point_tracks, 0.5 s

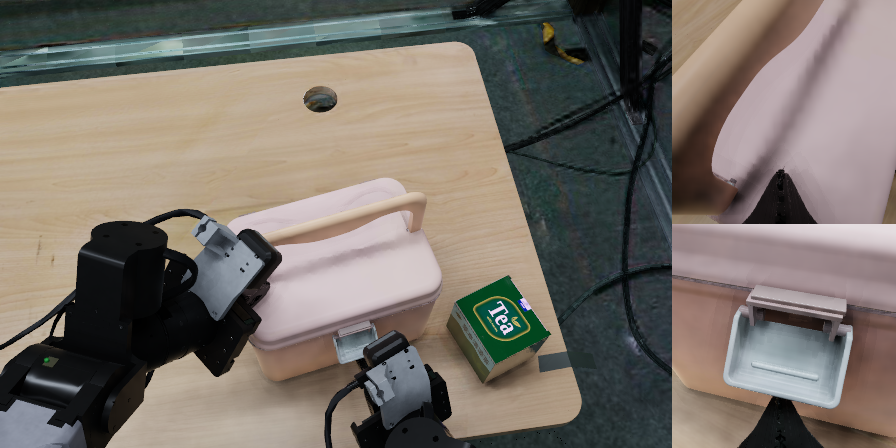R 29 153 743, -46 -51 73, 86 -46 23, 0. L -77 68 693, 57 -18 80, 69 64 -35, 0. Camera 802, 0 -49 -87
0: (424.5, 448.6, 0.656)
1: (354.9, 370.5, 0.741)
2: (370.7, 361.2, 0.745)
10: (168.0, 327.5, 0.597)
11: (265.7, 298.4, 0.690)
12: (252.8, 285.1, 0.697)

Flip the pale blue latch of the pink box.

0: (433.9, 436.7, 0.609)
1: (355.0, 355.1, 0.691)
2: (371.6, 344.8, 0.696)
10: (170.2, 333.9, 0.605)
11: (264.6, 308.1, 0.700)
12: (251.8, 295.2, 0.708)
